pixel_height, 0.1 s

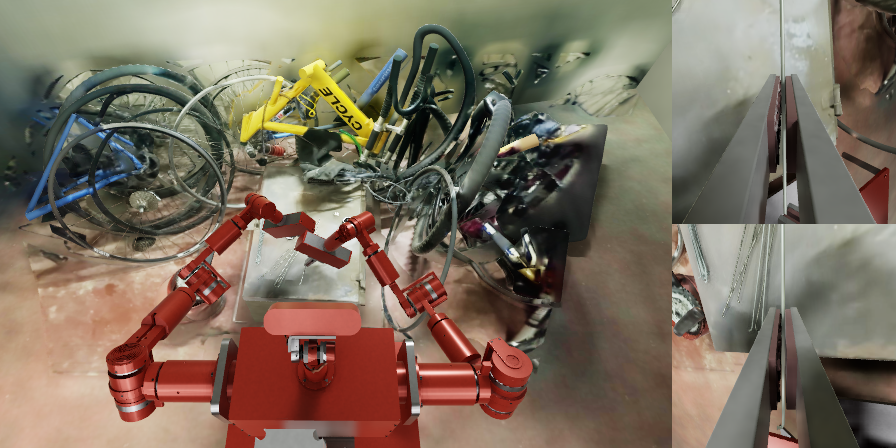R -98 1190 652, -42 89 16, 87 45 -19, 2. L -87 1195 739, 54 84 5, 83 -52 -19, 2. Camera 1325, 0 83 56, 100 0 0

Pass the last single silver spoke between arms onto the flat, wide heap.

R308263135500500500498 L312242130500500500498
